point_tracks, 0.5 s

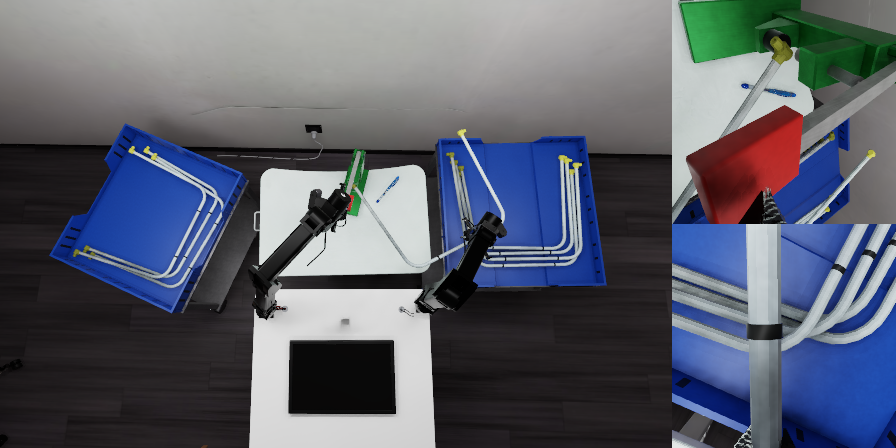R 533 59 1574, 23 8 97, 45 87 -18, 13. L 33 -73 1423, 33 -29 90, 21 -91 -37, 0. Camera 1712, -2 -20 -98
0: (477.6, 237.8, 1.457)
1: (471.9, 235.6, 1.577)
2: (476.3, 243.1, 1.571)
10: (333.8, 211.9, 1.315)
11: (346.1, 200.3, 1.419)
12: (344.8, 205.6, 1.427)

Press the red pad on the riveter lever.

0: (476.8, 236.8, 1.465)
1: (472.1, 236.1, 1.583)
2: (474.7, 240.7, 1.579)
10: (334.2, 215.4, 1.356)
11: (346.0, 203.9, 1.461)
12: (344.8, 209.0, 1.468)
